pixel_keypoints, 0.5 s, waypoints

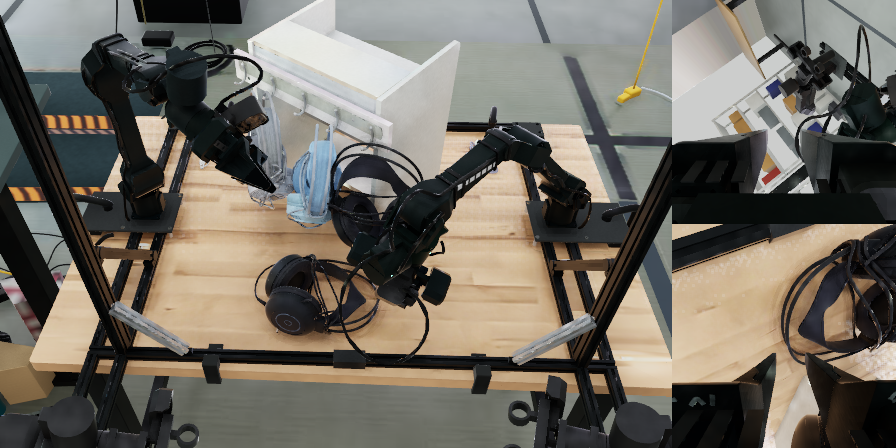R 98 113 1203, -22 49 84, -90 -44 2, 26. L -103 -57 930, 72 65 -23, 18 14 97, 25. Camera 1042, 0 -70 -71

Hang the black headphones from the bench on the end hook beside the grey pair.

R567553514560605511540595511 L375366500434447498426438502
